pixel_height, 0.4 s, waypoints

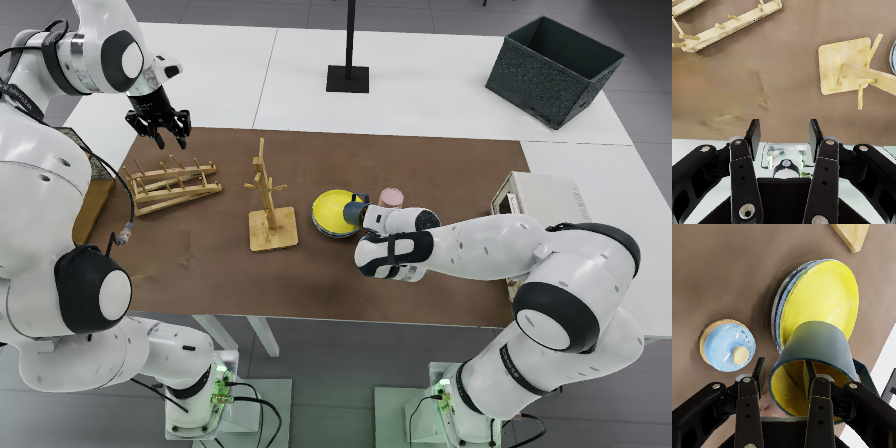R 111 949 614, -31 81 50, -44 -59 68, 41. L -398 639 651, 0 100 0, 100 0 0, 50. Camera 1040, 1 84 55, 100 -2 0

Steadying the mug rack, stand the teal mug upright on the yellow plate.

R367225093501497499494 L172144401500499500499
